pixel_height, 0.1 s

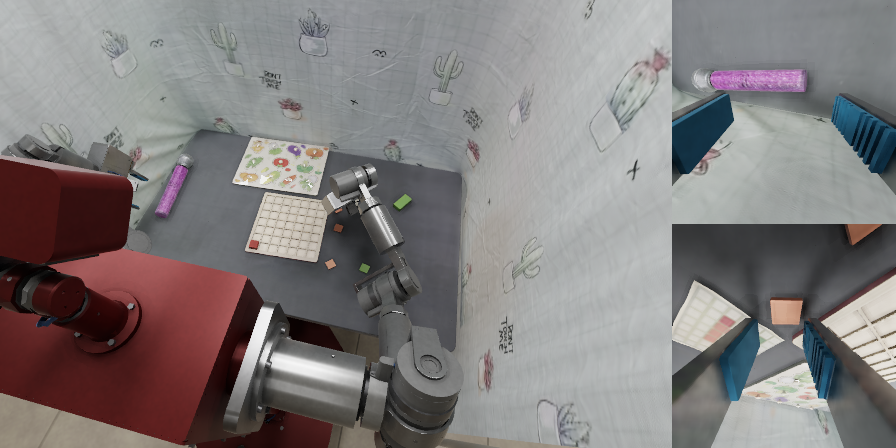R 6 876 587, -23 91 35, -84 0 -55, 33. L -555 761 548, 7 94 32, -19 33 -93, 74. Camera 910, 0 86 50, 100 0 0

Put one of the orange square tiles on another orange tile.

R339204033500501500499 L138193148500500500500
